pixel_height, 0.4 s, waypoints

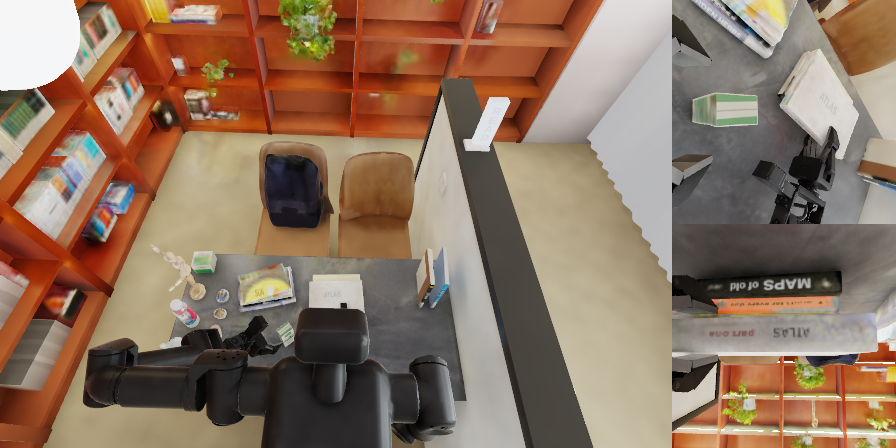R 40 1344 505, -2 13 99, 1 -99 13, 39. L -223 1259 369, 55 71 44, 63 0 -78, 81. Camera 1406, 1 82 57, 100 -1 0

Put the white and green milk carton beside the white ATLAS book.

R343308068501499499461 L274335148500500500501
